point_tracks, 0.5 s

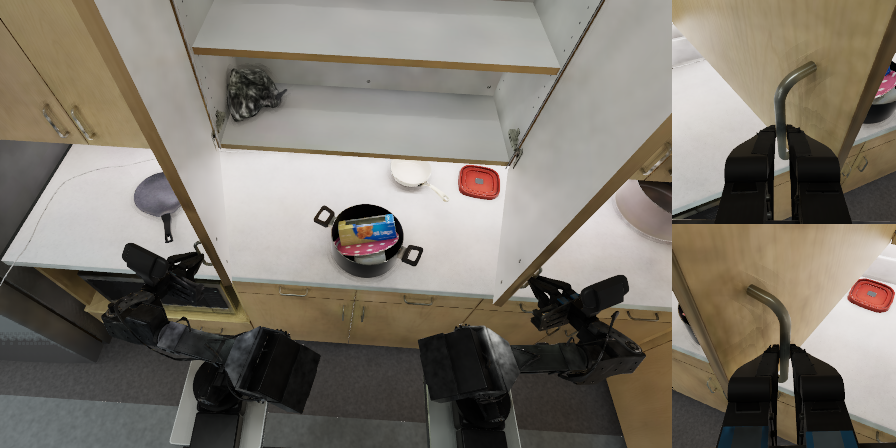R 429 120 834, -31 -52 80, 94 -28 18, 8. L -304 71 851, 38 -49 78, 90 37 -21, 7. Camera 1183, 2 -55 -83
0: (579.7, 319.4, 0.739)
1: (529.1, 281.6, 0.832)
2: (540.0, 277.7, 0.837)
10: (157.6, 290.6, 0.757)
11: (203.3, 258.9, 0.848)
12: (193.0, 254.0, 0.854)

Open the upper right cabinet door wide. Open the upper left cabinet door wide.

0: (584.4, 323.4, 0.742)
1: (530.5, 286.0, 0.833)
2: (547.7, 280.4, 0.842)
10: (153.0, 293.4, 0.757)
11: (202.7, 262.9, 0.846)
12: (186.3, 255.4, 0.856)
